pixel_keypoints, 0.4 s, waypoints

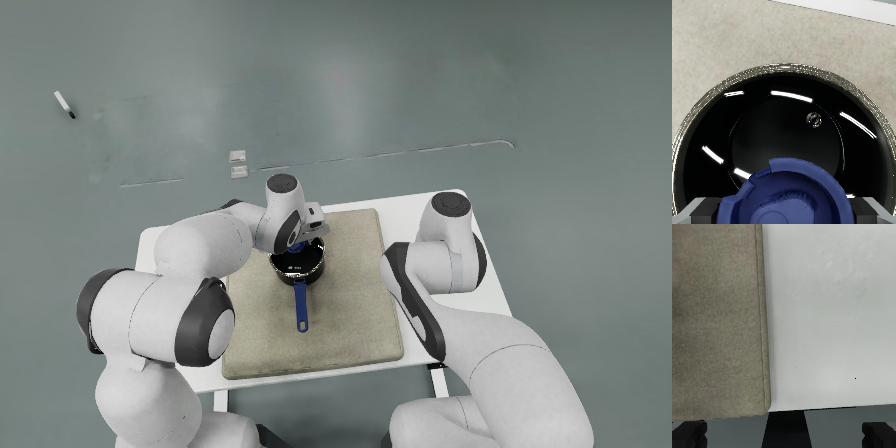R 211 119 961, 2 55 83, 100 -6 1, 78. L -115 61 1155, 2 54 84, 95 -28 16, 60. Camera 1177, -2 -54 -84

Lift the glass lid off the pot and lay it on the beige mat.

L455497500472527499447537501
